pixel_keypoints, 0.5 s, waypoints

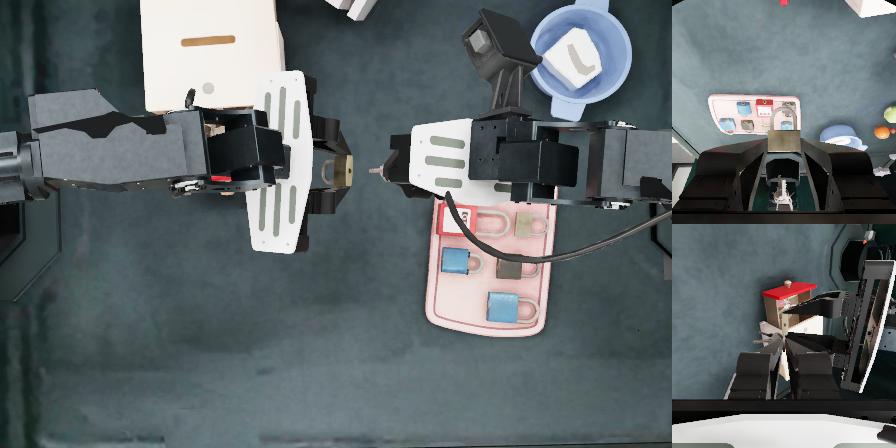R 52 -49 630, -63 -6 77, -77 -3 -64, 2. L 2 -51 672, 50 1 86, 5 -100 -2, 29. Camera 869, 0 2 -100

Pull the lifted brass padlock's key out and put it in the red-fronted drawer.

R673416493568418491554416495 L428404500503405500502436499
